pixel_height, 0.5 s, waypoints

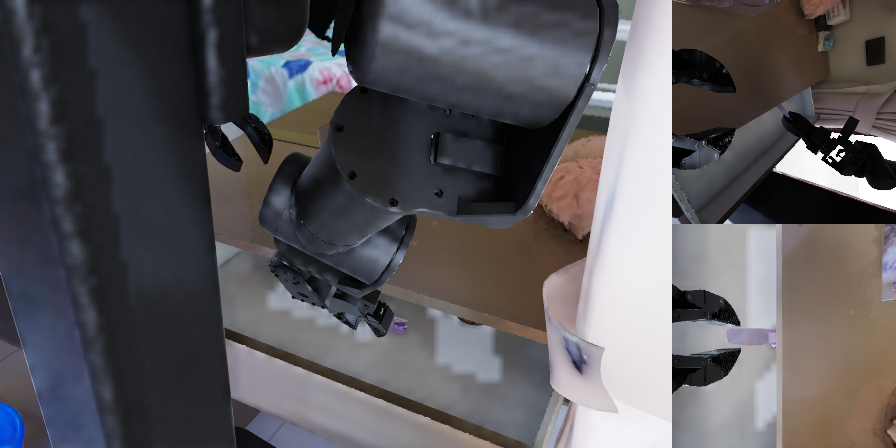R 42 510 676, 30 82 50, 87 -1 -50, 28. L -137 383 941, 52 52 -67, -79 0 -61, 45. Camera 604, 0 47 88, 100 0 0

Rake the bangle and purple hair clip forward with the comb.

R346342102490500505472 L251158221500500500501
